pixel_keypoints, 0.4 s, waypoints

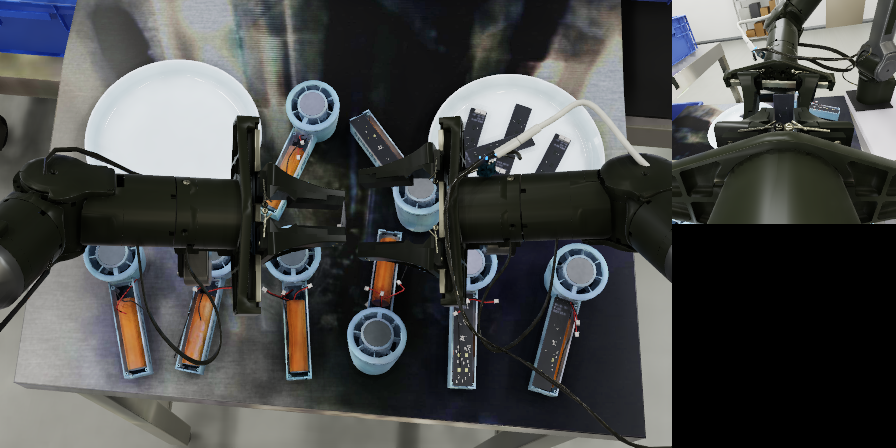R 34 -9 732, -96 4 28, 2 -98 19, 53. L -6 -5 695, 96 3 29, 2 98 -20, 19. Camera 859, 1 -35 -94

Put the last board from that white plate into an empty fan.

R671473480534551488534422489 L351482500494519498493461497
